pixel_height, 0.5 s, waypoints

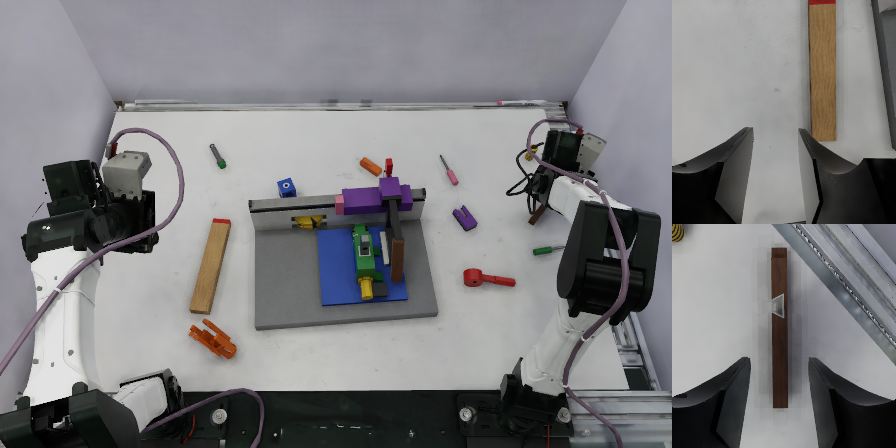R 459 890 610, 48 69 54, 75 0 -66, 44. L -338 753 436, 9 76 64, 99 0 -15, 35. Camera 954, 0 86 52, 100 0 0

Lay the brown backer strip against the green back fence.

R547201020499499501492 L143234201500500500501
